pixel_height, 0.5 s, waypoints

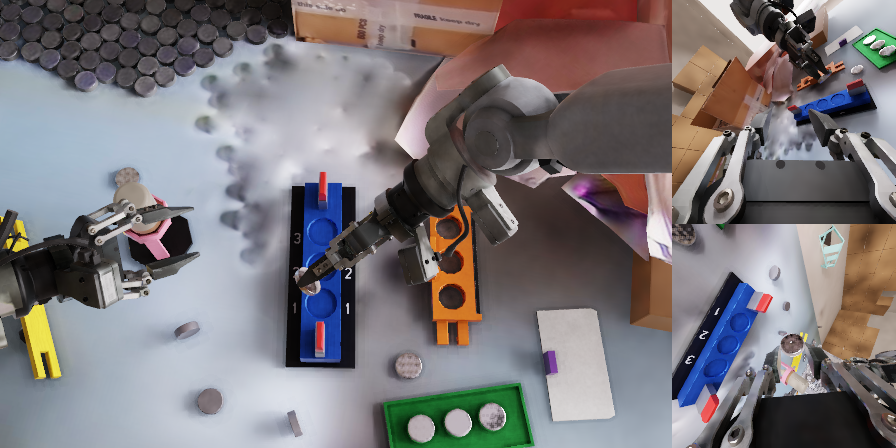R -28 829 237, -70 63 -34, -41 -74 -53, 37. L -165 751 263, 81 40 42, 5 66 -75, 54. Camera 1002, 0 94 34, 100 0 0

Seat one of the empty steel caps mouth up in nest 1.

R317280156522512440463 L114145263470514559499
